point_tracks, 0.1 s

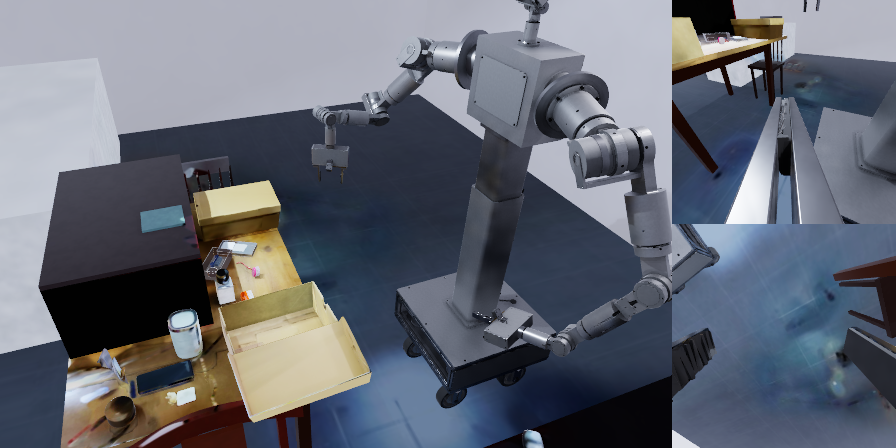R -25 -207 2358, 0 82 57, -99 -8 13, 96. L 492 319 1774, -67 -20 72, 73 -39 57, 0. Base. Camera 1333, 0 -83 -56
0: (330.5, 156.4, 2.290)
1: (343.0, 180.5, 2.351)
2: (318.5, 178.7, 2.366)
10: (507.6, 327.0, 1.688)
11: (478.1, 313.6, 1.780)
12: (474.9, 316.4, 1.769)
base: (0.000, 0.000, 0.000)

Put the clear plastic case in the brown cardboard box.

0: (330.6, 156.4, 2.290)
1: (343.1, 180.5, 2.351)
2: (318.5, 178.7, 2.366)
10: (507.6, 326.9, 1.688)
11: (478.1, 313.5, 1.780)
12: (474.8, 316.3, 1.768)
base: (0.009, 0.004, 0.000)
